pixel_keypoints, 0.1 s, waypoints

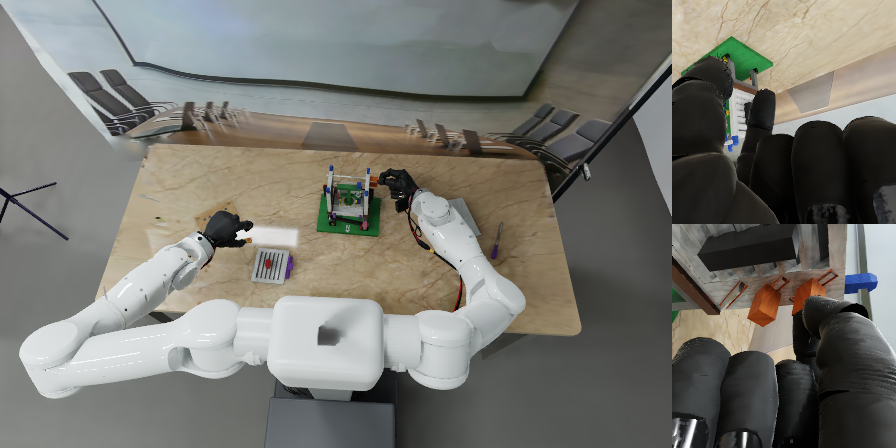R 142 -154 1324, -87 -50 -7, -10 30 -95, 0, tips 19 -140 178, 16 -149 178, -3 -130 114, 11 -124 105, 25 -126 96. L -266 36 1195, 46 36 81, 22 -93 30, 26, tips -16 140 200, -14 163 188, -25 138 99, -4 131 97, 12 130 94. Camera 1308, -1 -47 -88

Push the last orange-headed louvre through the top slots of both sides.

R579459499548430502549433495t497503503i499496503l500500500 L381491521410501523402526522t500500500i501499499
